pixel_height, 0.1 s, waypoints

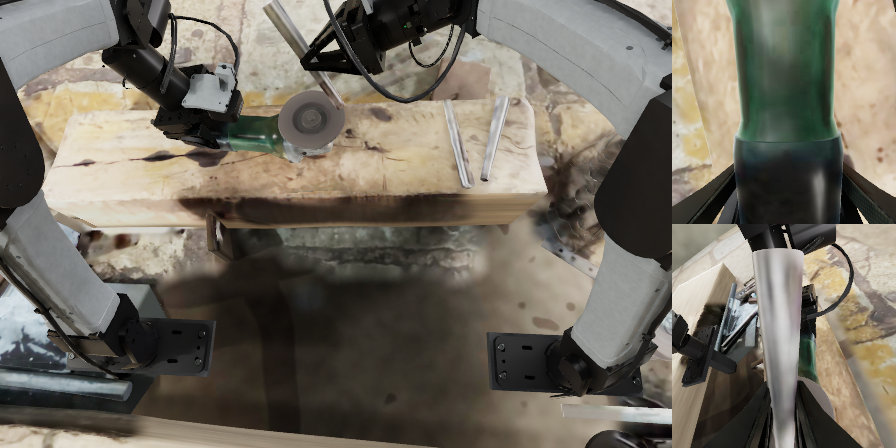R -37 446 354, -89 44 -9, 11 41 91, 19. L -207 604 344, 40 91 -9, -19 -1 -98, 58. Camera 787, -2 96 28, 100 2 0

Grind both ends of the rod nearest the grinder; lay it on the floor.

R314064333504499501481 L217127183500500500459
